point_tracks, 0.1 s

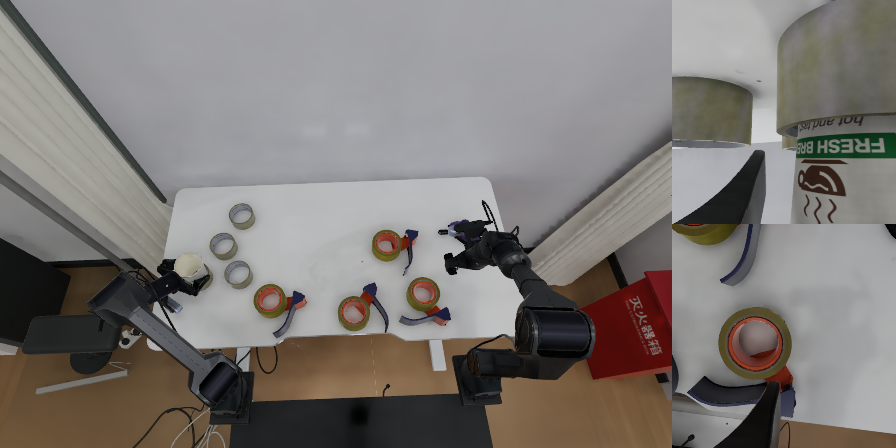R 349 107 1007, -2 29 96, 98 -18 7, 89. L -456 148 1193, 47 -32 82, -83 -47 29, 102. Camera 1180, -2 -47 -88
0: (482.1, 253.8, 0.893)
1: (445.5, 267.3, 1.003)
2: (483.9, 259.7, 1.011)
10: (162.1, 287.4, 1.094)
11: (180.5, 260.7, 1.210)
12: (208.0, 279.9, 1.175)

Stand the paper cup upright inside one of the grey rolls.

0: (482.2, 253.8, 0.893)
1: (445.3, 267.3, 1.003)
2: (484.1, 259.6, 1.011)
10: (154.2, 290.8, 1.069)
11: (173.6, 263.0, 1.186)
12: (201.9, 283.0, 1.149)
